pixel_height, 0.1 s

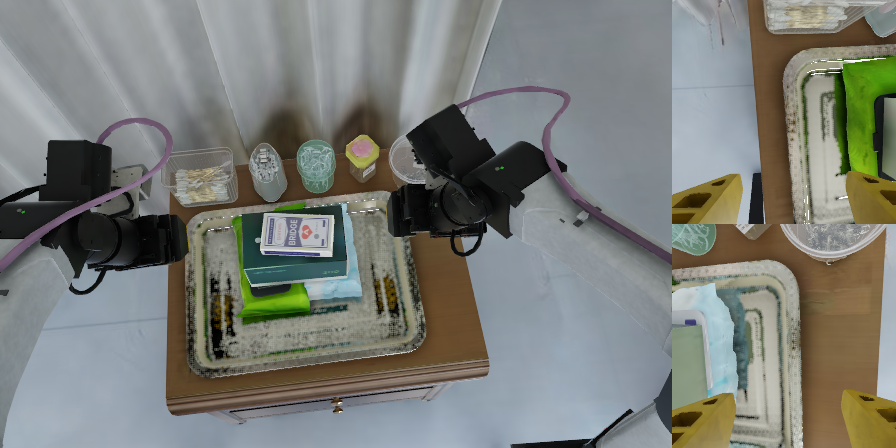R 108 717 327, -22 94 27, 97 19 11, 60. L -262 712 289, 14 94 32, 98 -17 8, 59. Camera 847, -2 91 41, 100 2 0

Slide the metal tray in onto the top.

R445207186514502478516 L127239188508495520517
